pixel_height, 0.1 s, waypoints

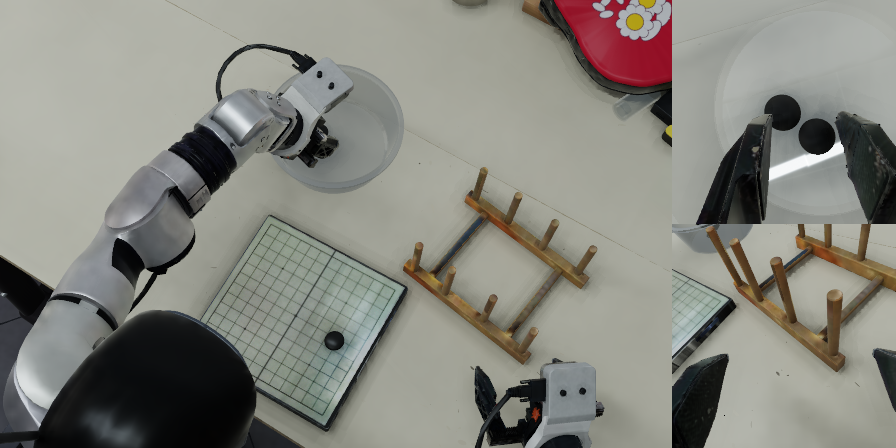R 192 993 252, -22 47 85, 97 19 14, 83. L -18 1049 561, 41 84 35, 66 -1 -75, 36. Camera 1076, 0 92 39, 100 0 0

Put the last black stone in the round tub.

R519371083 L322136029500501500499
